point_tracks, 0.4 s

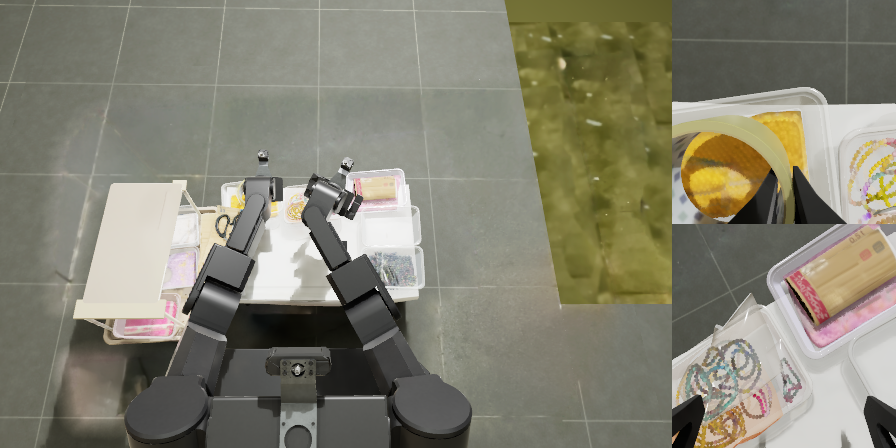R 2 -76 1291, 16 -7 99, 88 46 -11, 99. L -196 -96 1366, -2 -3 100, 100 0 2, 9. Camera 1311, 1 -38 -92
0: (329.4, 196.8, 1.172)
1: (317.6, 186.2, 1.297)
2: (356.3, 206.0, 1.284)
10: (262.2, 189.1, 1.246)
11: (272.8, 190.8, 1.366)
12: (262.7, 190.8, 1.366)

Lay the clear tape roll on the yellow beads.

0: (329.4, 196.8, 1.172)
1: (317.5, 186.2, 1.297)
2: (356.4, 206.0, 1.284)
10: (263.4, 195.3, 1.276)
11: (272.1, 196.8, 1.396)
12: (265.2, 196.9, 1.396)
